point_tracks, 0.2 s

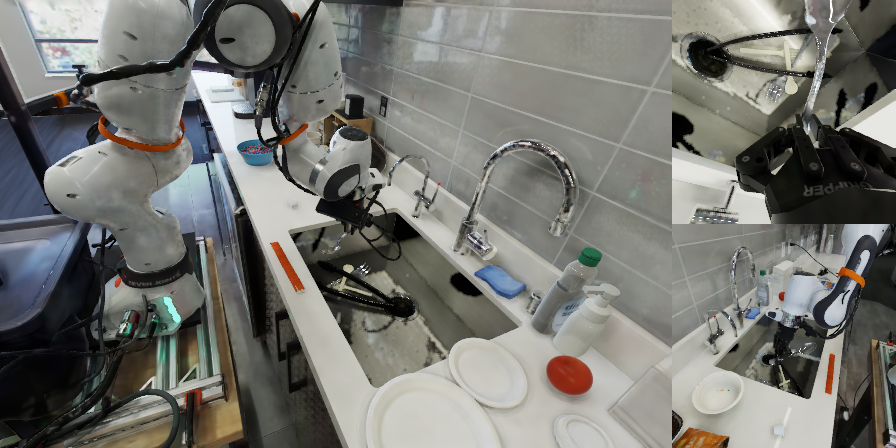R 42 16 1006, 0 65 76, -90 -32 28, 19. Camera 787, 5 -82 -57
0: (351.0, 201.8, 0.915)
1: (355.6, 231.3, 1.001)
2: (344.0, 227.1, 1.012)

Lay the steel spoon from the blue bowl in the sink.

0: (354.6, 211.9, 0.902)
1: (356.9, 239.0, 0.992)
2: (350.8, 236.9, 0.998)
